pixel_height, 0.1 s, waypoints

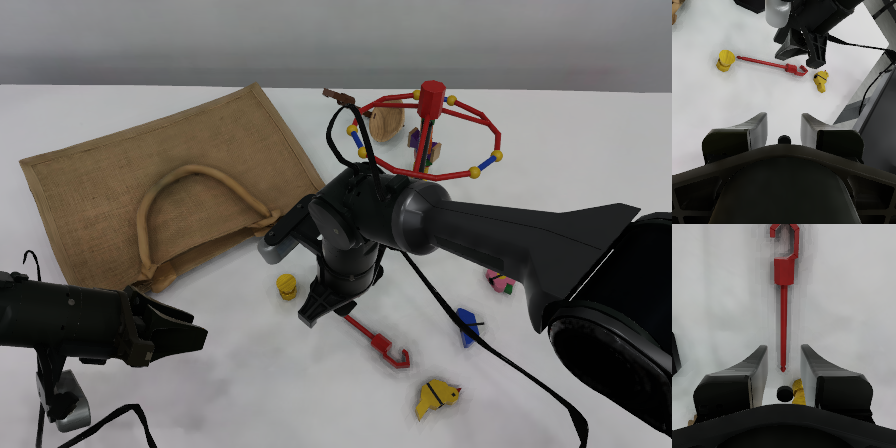R -3 627 296, -4 100 6, -65 2 -76, 26. L -166 533 214, 74 66 15, 59 -52 -62, 31. Camera 698, -2 84 54, 100 2 0

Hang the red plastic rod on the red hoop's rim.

R346296069499500501502 L185332164500501500501
